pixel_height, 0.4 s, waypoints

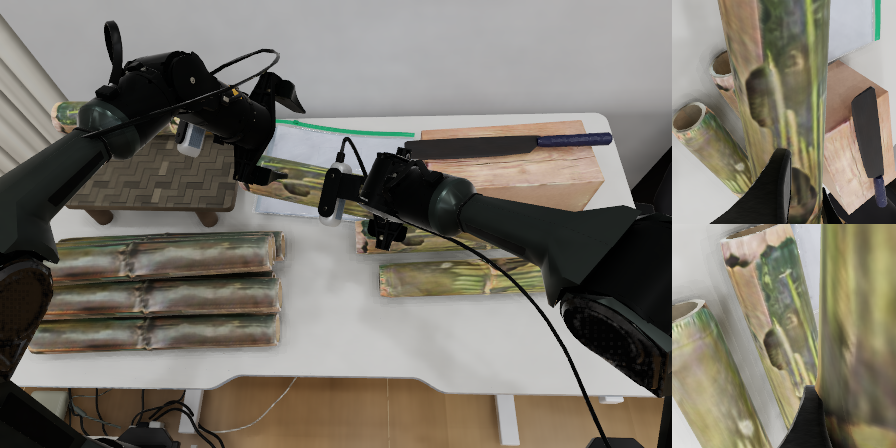R 53 635 379, 10 89 44, 25 -45 86, 62. L -103 534 425, 40 85 33, 29 -46 84, 88. Camera 855, -5 88 48, 100 6 0

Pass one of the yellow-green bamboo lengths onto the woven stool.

R376184248510506504483 L299155311498502504501
